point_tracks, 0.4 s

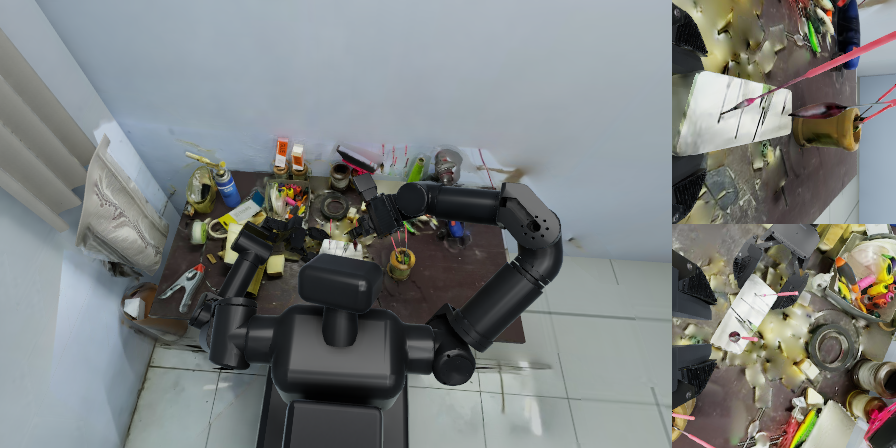R 80 24 1156, -18 19 97, 91 -34 24, 22. L -27 98 1360, 86 34 39, -11 86 -50, 63. Camera 1260, 1 -50 -86
0: (372.8, 224.2, 1.040)
1: (356.0, 234.0, 1.151)
2: (368.3, 229.3, 1.161)
10: (298.9, 240.5, 1.314)
11: (327.2, 261.7, 1.339)
12: (330.1, 241.1, 1.381)

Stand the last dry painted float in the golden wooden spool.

0: (348.7, 228.5, 1.047)
1: (338.0, 232.2, 1.164)
2: (351.8, 230.6, 1.168)
10: (298.9, 240.4, 1.314)
11: (328.0, 256.4, 1.350)
12: (329.4, 246.1, 1.371)
